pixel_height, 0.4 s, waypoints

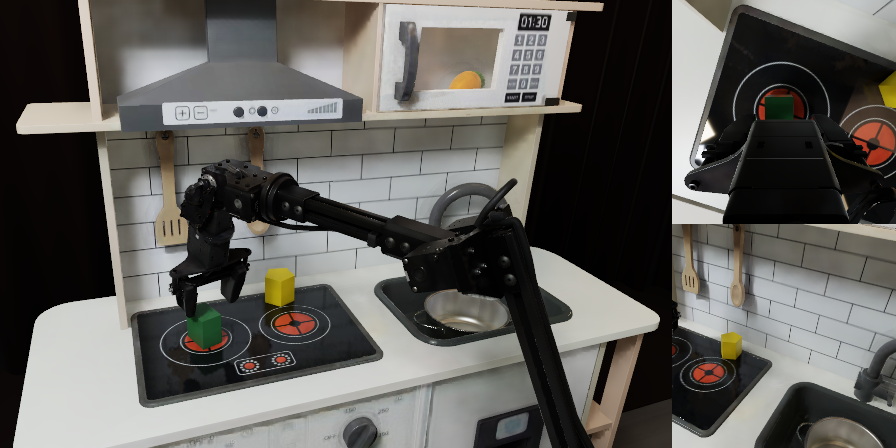R -135 330 576, -17 97 20, 75 -1 66, 44. Camera 394, 1 37 93, 100 -4 0

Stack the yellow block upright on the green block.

R251248105512514508506
